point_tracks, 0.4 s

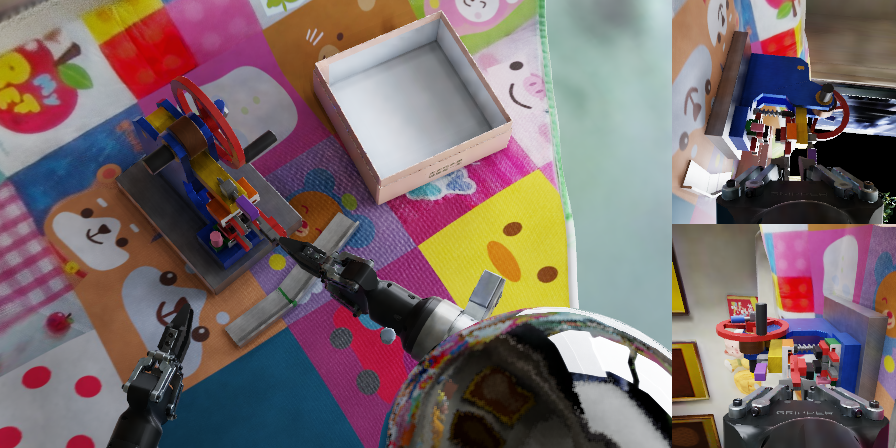R -56 24 1062, -83 -47 30, 6 45 89, 10. L -168 102 1029, 30 -86 40, -7 -44 -89, 17. Camera 1113, 0 -39 -92
0: (375.4, 296.6, 1.026)
1: (286.4, 239.0, 1.048)
2: (289.2, 250.2, 1.075)
10: (144.1, 417.1, 0.980)
11: (182.4, 309.4, 1.012)
12: (189.3, 321.0, 1.045)

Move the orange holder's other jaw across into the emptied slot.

0: (370.4, 297.9, 1.024)
1: (283.4, 239.9, 1.052)
2: (285.3, 247.4, 1.070)
10: (144.2, 417.2, 0.981)
11: (182.5, 309.6, 1.013)
12: (189.4, 321.1, 1.045)
